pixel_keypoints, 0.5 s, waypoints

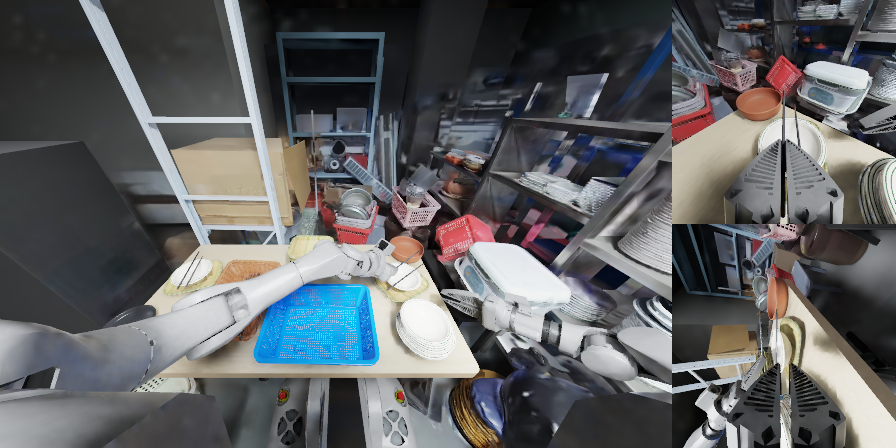R 399 258 682, -63 -9 77, 22 93 29, 15. L 239 185 771, 62 25 74, 61 44 -66, 5. Base. Camera 683, 0 -84 -55

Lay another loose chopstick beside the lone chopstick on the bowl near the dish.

R650627500609598497609614502 L544573527557577529555574519 B500500500
